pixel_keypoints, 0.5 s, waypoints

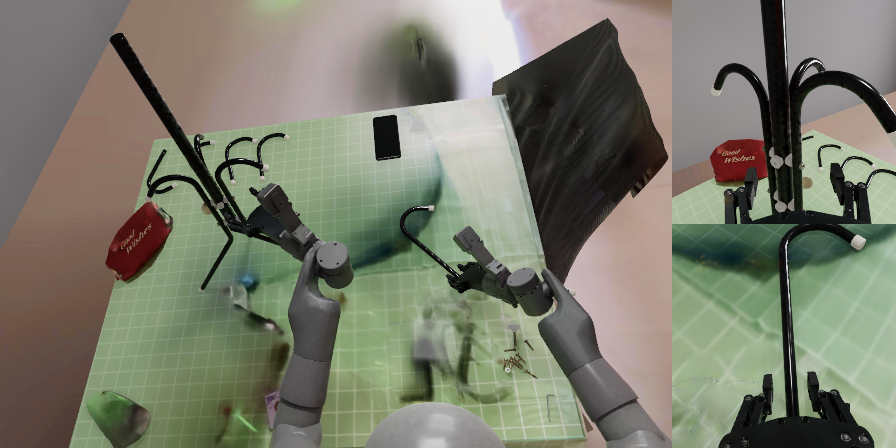R 296 121 1295, -35 -6 93, 75 -61 24, 33. L -193 -38 1106, -76 -46 46, 63 -71 32, 69. Camera 1206, -18 -54 -82

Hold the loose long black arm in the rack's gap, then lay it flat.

R649586507616578509622570503 L449513500423450501392498499
